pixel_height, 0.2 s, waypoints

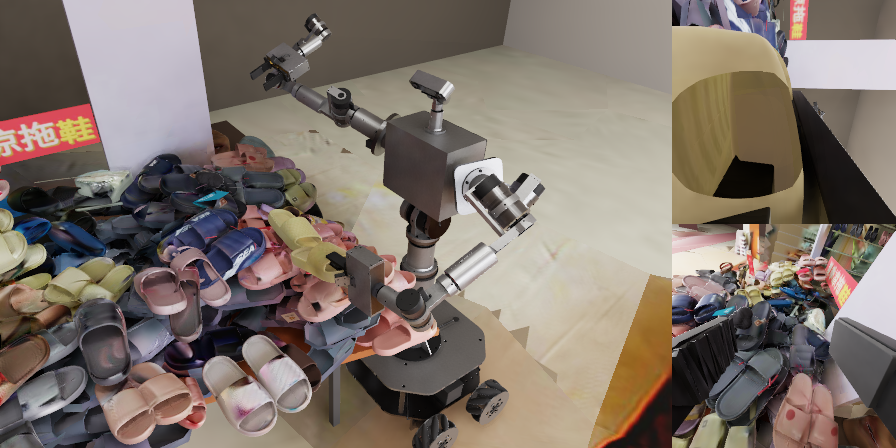R -263 605 1774, -76 37 -53, -63 -22 74, 72. L -6 789 1001, -61 8 79, -6 -100 6, 1. Camera 1197, 0 56 83, 100 0 0

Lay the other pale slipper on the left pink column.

R261080592500500500500 L346257397500500500499
